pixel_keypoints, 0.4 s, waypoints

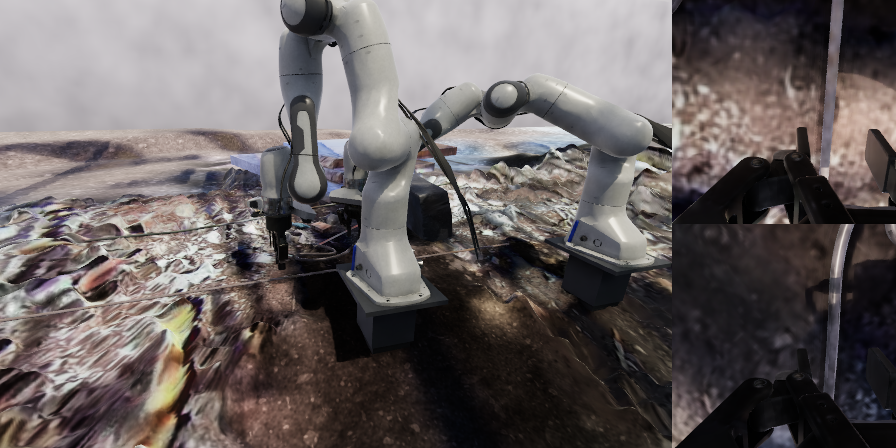R 68 39 1294, 0 94 34, -89 -16 43, 41. L -167 119 1067, -1 94 34, 31 33 -89, 40. Camera 533, 0 -94 -34

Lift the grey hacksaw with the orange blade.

R519487517524535519512531515 L444523514448585510444569517
